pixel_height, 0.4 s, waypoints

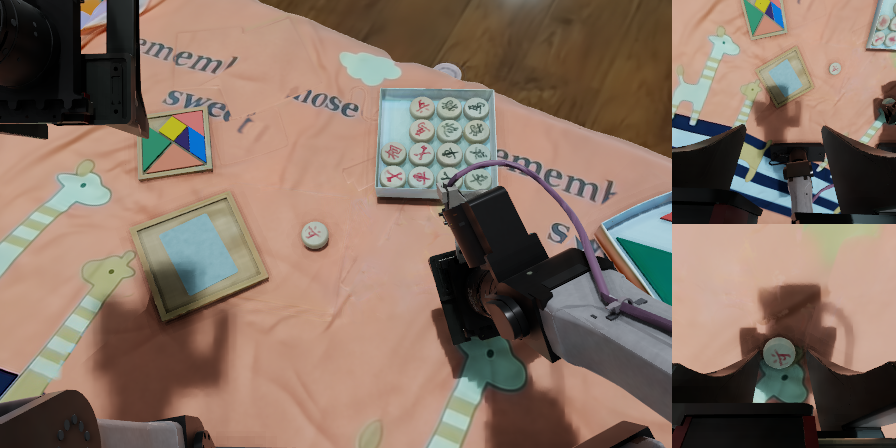R 118 698 195, -10 93 36, 97 0 25, 54. L -239 388 282, 2 90 43, 100 0 -4, 87. Camera 718, -7 91 42, 100 8 0

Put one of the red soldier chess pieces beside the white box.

R476314020500498500501 L089121330
